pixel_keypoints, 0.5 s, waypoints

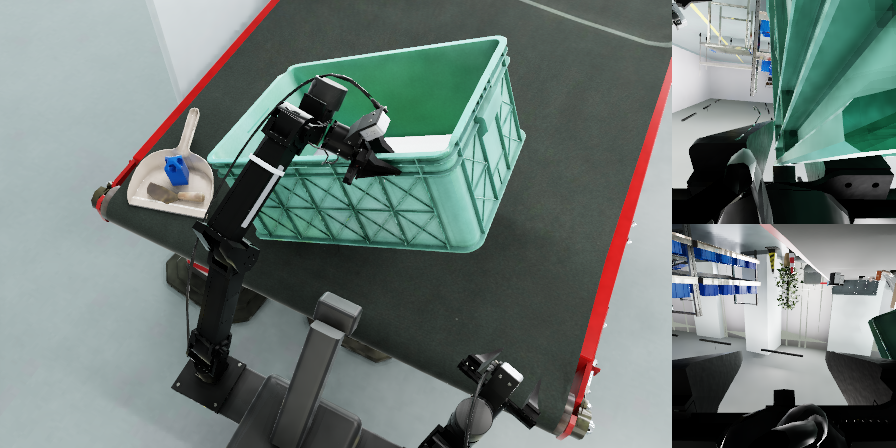R 352 275 1135, 71 -56 42, -70 -60 39, 85. L 114 -103 1087, 90 43 5, 32 -75 58, 19. Camera 1329, 0 -53 -85

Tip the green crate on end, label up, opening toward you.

R644777500704741500660685500 L495357492557385487556397497
